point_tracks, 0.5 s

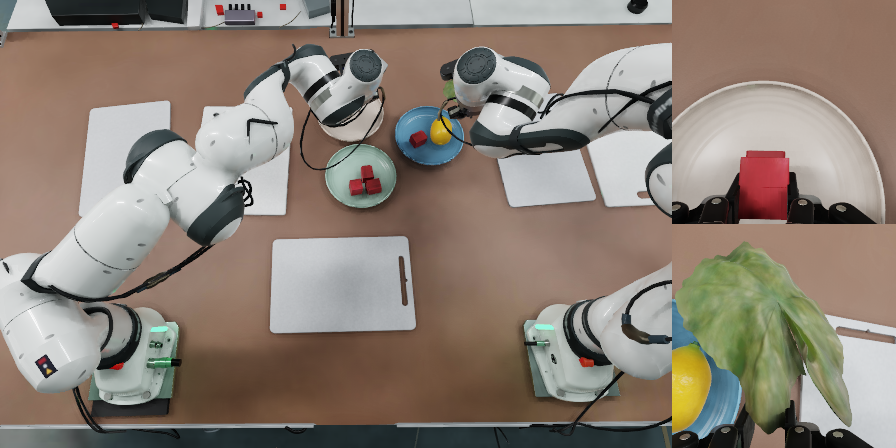R 373 -300 1071, 33 -3 94, 90 -27 -33, 25. L 47 -352 1182, -4 -6 100, 99 -17 3, 32. Camera 1038, -1 -36 -93
0: (475.3, 99.9, 0.958)
1: (467.0, 114.9, 1.079)
2: (484.3, 108.7, 1.064)
10: (355.5, 94.0, 1.063)
11: (360.5, 103.1, 1.183)
12: (343.2, 105.9, 1.181)

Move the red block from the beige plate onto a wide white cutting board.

0: (443.5, 101.0, 0.974)
1: (443.5, 114.1, 1.090)
2: (450.9, 111.5, 1.084)
10: (330.2, 94.3, 1.010)
11: (330.6, 105.2, 1.130)
12: (323.6, 106.8, 1.129)
